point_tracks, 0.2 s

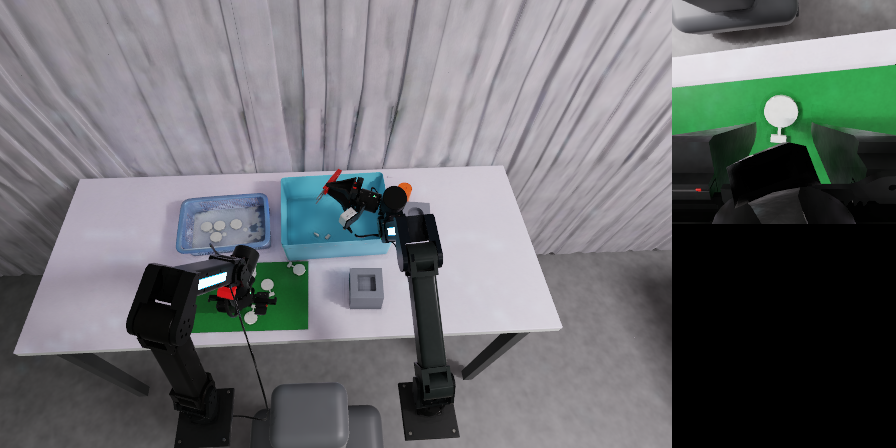R -18 -101 1134, -95 -30 3, -13 48 87, 26. L -239 237 1100, -1 55 83, -100 -6 3, 51. Camera 1096, 1 -55 -83
0: (370.6, 201.0, 1.131)
1: (330.5, 183.2, 1.114)
2: (328.6, 192.5, 1.154)
10: (239.1, 293.4, 1.000)
11: (234.5, 310.7, 1.101)
12: (260.5, 312.5, 1.099)

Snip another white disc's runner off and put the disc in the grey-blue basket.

0: (370.6, 201.0, 1.131)
1: (330.5, 183.4, 1.115)
2: (328.6, 192.4, 1.154)
10: (240.5, 295.4, 1.006)
11: (235.8, 311.5, 1.109)
12: (261.8, 314.4, 1.105)
